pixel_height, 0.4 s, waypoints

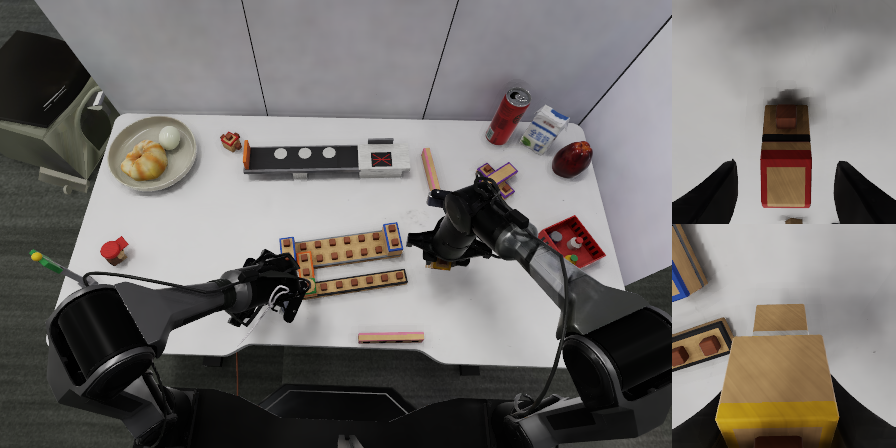R 190 746 269, -1 100 -1, 99 0 -16, 31. L -192 789 222, -47 86 18, -35 0 -94, 49. Camera 859, -1 91 42, 100 1 0

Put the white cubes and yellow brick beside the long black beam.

R405258119495556517469 L242290071500500500501
